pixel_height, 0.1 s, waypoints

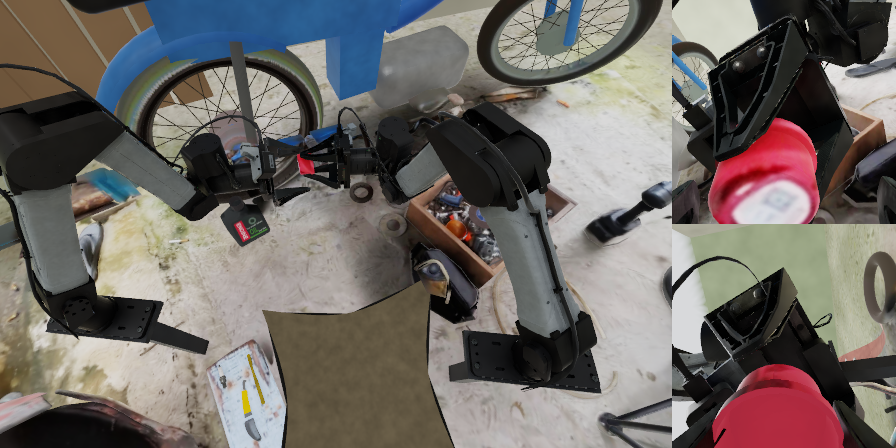R -87 507 434, -100 -3 -3, -3 99 -16, 49. L -105 515 426, 97 10 20, 16 35 -92, 87. Camera 1034, -5 87 49, 100 6 0

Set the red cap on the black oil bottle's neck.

R308163527500500500459 L302164526504498499423
